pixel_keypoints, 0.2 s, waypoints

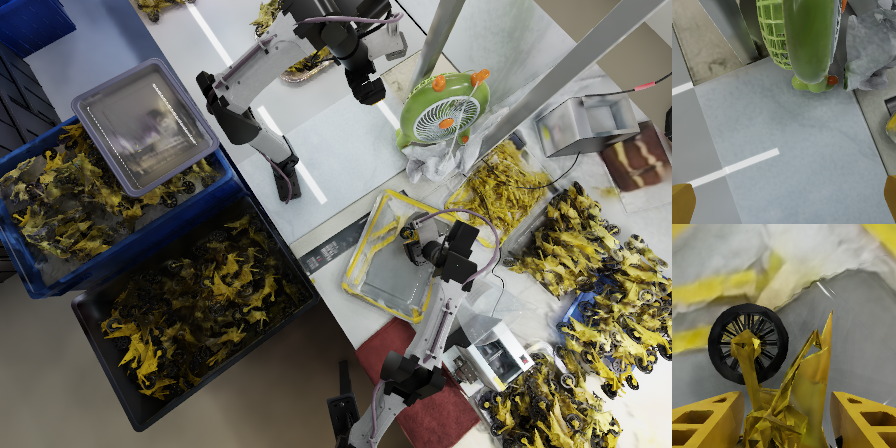R 236 50 901, -21 -24 95, 92 -39 10, 43. L 81 -341 709, 46 2 89, 27 95 -16, 94. Camera 955, 0 -18 -98

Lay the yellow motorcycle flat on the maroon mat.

R604545484574528486590516483 L513239500
